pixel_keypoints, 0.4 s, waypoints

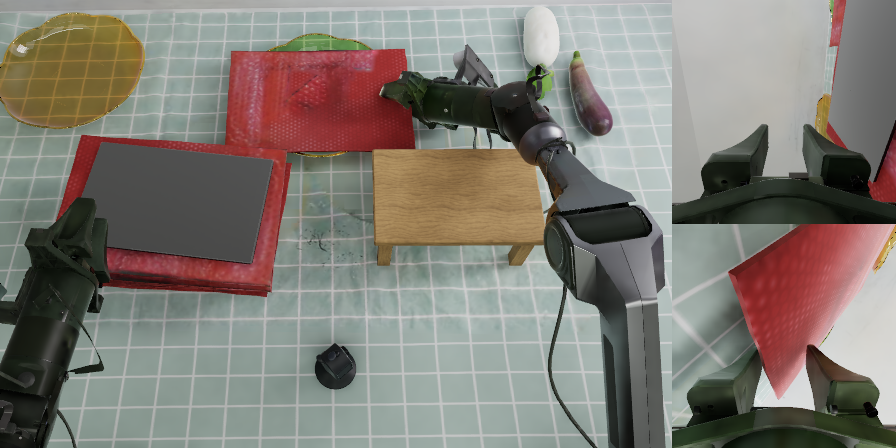R 98 -202 964, -66 -24 72, -63 -35 -69, 41. L -269 -7 657, 8 -83 55, 2 55 83, 30. Camera 813, -2 -45 -89

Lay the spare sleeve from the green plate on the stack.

R628307483569301473555273473 L217641500263511503245468497
